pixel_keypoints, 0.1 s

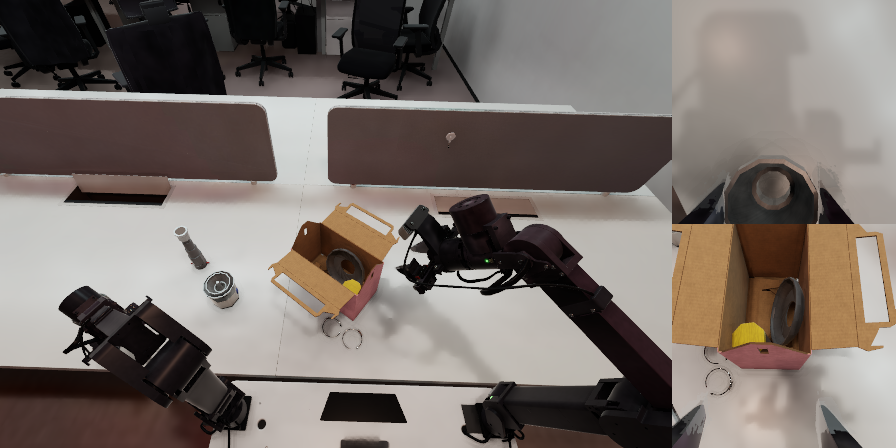R 152 73 616, -54 16 83, 61 -60 52, 60. L -530 276 752, -39 41 82, 49 -66 56, 48. Camera 817, 2 -64 -77

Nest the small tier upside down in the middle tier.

R623546500564570502581535497 L284636462309632467286659477
